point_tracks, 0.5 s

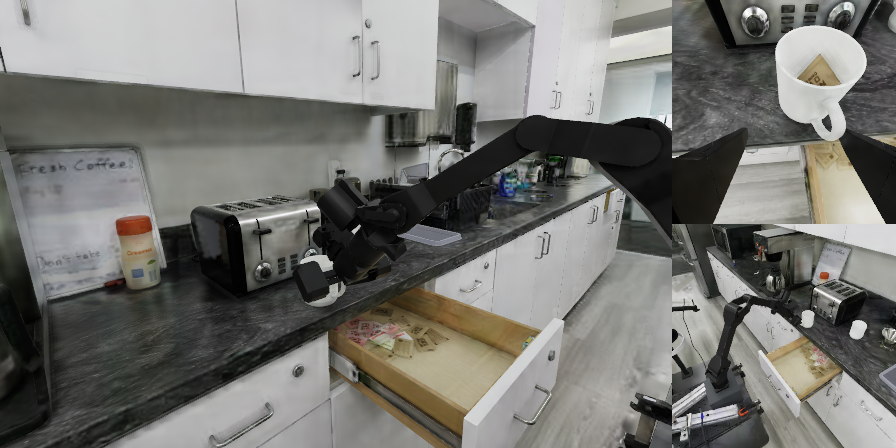R -12 124 630, -40 56 72, 80 -16 57, 85. Camera 325, -3 -97 -23
0: (357.8, 257.7, 0.544)
1: (306.8, 295.8, 0.600)
2: (351.0, 280.8, 0.660)

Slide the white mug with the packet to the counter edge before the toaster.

0: (350.5, 260.0, 0.534)
1: (299.3, 298.9, 0.590)
2: (345.1, 283.3, 0.651)
